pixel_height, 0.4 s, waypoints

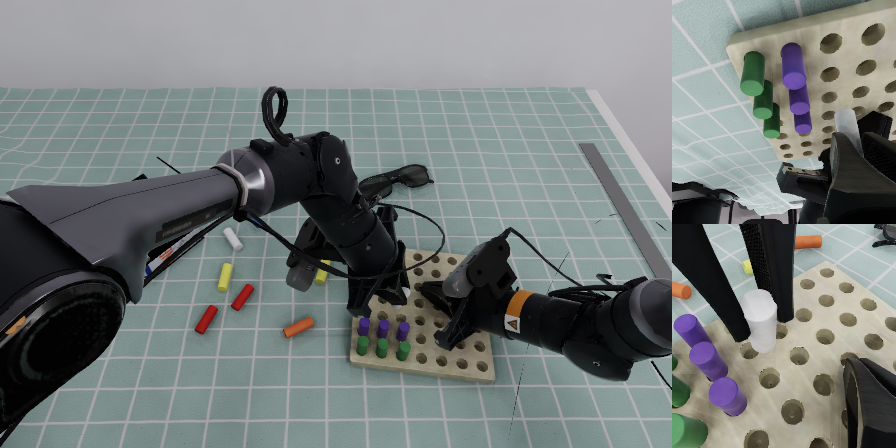R 140 529 309, -61 55 57, 69 1 73, 0. L 84 478 279, 48 87 -11, 29 -4 96, 11. Camera 554, 1 78 63, 100 -2 0

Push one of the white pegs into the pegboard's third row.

R431294022498500498500 L398297065501501501489
